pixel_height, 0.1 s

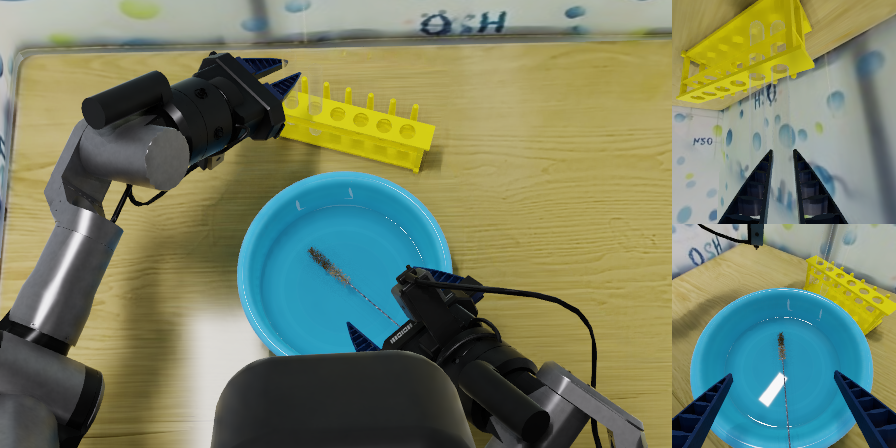R 62 1154 287, -51 62 60, 76 0 65, 100. L -60 1117 573, 57 57 59, -71 -2 70, 19. Camera 1295, 0 95 32, 100 0 0

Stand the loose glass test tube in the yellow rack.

R388302141500500500501 L289076169499500500481
